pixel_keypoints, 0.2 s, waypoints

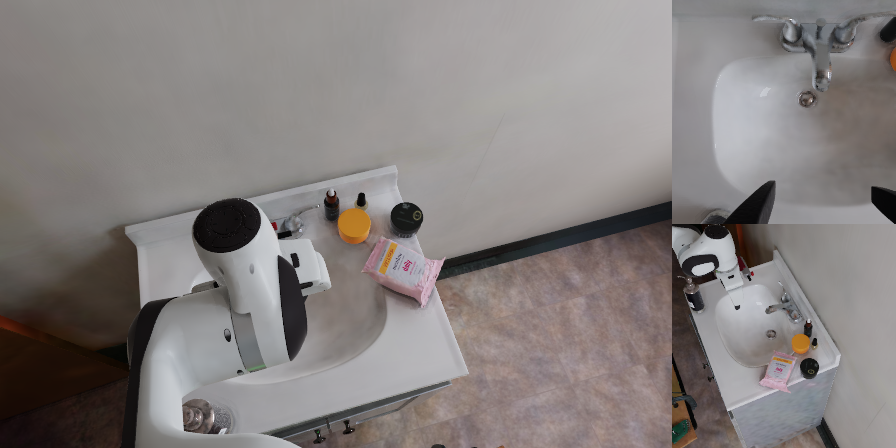R -112 144 733, 0 44 90, 96 -24 12, 85. Camera 894, -2 -46 -89

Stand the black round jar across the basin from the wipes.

R435581521415625519474603517
